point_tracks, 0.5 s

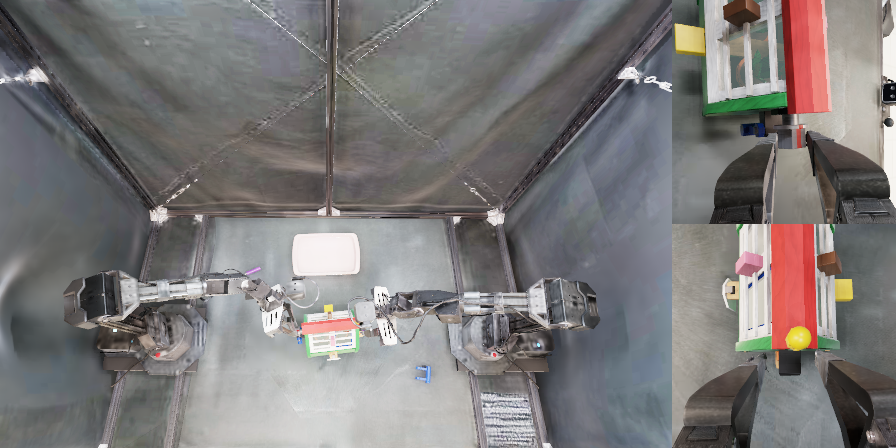R 72 278 1095, -59 41 70, -12 -90 43, 37. L -115 291 1086, 54 66 52, 10 57 -82, 21. Camera 1243, 3 -44 -90
0: (391.5, 312.9, 1.012)
1: (363.4, 334.1, 1.083)
2: (360.4, 313.4, 1.108)
10: (267.0, 305.2, 1.023)
11: (294.4, 335.2, 1.069)
12: (294.2, 323.5, 1.103)

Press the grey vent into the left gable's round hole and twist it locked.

0: (391.5, 312.9, 1.012)
1: (363.4, 334.2, 1.083)
2: (360.5, 313.4, 1.108)
10: (270.3, 304.8, 1.023)
11: (297.5, 331.7, 1.078)
12: (297.3, 326.0, 1.094)
